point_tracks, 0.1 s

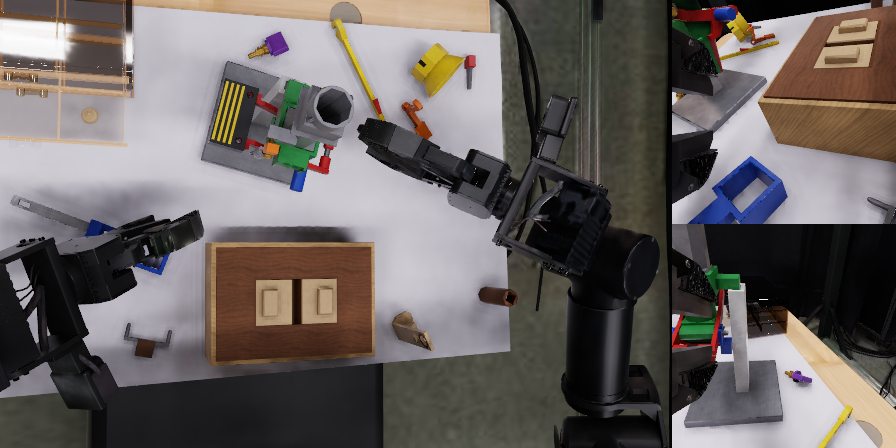R 40 -102 731, -87 -43 23, 17 16 97, 27. L -189 -1 734, 42 -34 84, -88 8 47, 32. Camera 876, 30 -4 -95
0: (464.4, 180.1, 0.704)
1: (367.8, 131.1, 0.709)
2: (372.6, 142.9, 0.754)
10: (99.7, 263.2, 0.633)
11: (158.3, 225.4, 0.747)
12: (192.2, 221.6, 0.722)

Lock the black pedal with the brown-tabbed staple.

0: (464.5, 180.3, 0.704)
1: (367.8, 131.3, 0.708)
2: (372.6, 143.0, 0.753)
10: (108.7, 274.2, 0.629)
11: (155.0, 239.4, 0.747)
12: (193.0, 238.0, 0.729)
